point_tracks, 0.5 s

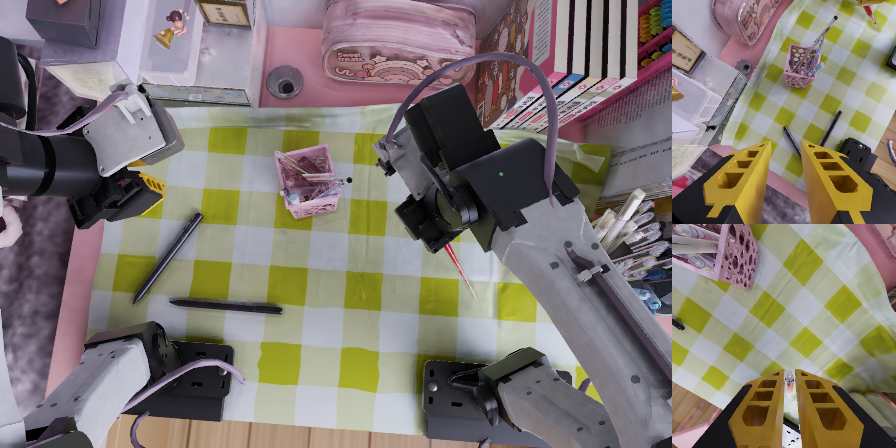R 115 -15 683, -9 7 99, 79 -60 11, 8. L -204 -56 600, 45 -3 89, 44 88 -20, 29. Camera 801, 0 -21 -98
0: (458.7, 201.6, 0.563)
1: (419.9, 218.8, 0.681)
2: (437.6, 205.0, 0.684)
10: (47.2, 165.0, 0.493)
11: (157.1, 192.3, 0.595)
12: (140.4, 153.4, 0.605)

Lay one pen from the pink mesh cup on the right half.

0: (436.2, 186.8, 0.638)
1: (418.1, 221.8, 0.752)
2: (430.4, 212.7, 0.755)
10: (47.3, 164.9, 0.492)
11: (157.3, 192.5, 0.595)
12: (140.1, 153.0, 0.604)
